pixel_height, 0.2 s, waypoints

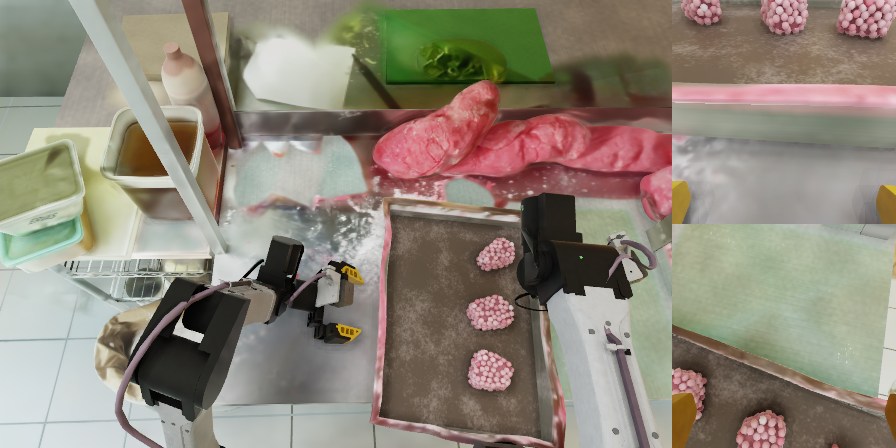R 365 643 207, 62 77 13, 25 -3 -97, 94. L 35 826 236, 93 36 -8, -8 -2 -100, 93. Camera 851, -1 89 45, 100 1 0

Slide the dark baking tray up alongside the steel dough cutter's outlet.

R575285215502497501501 L356306025500500500501
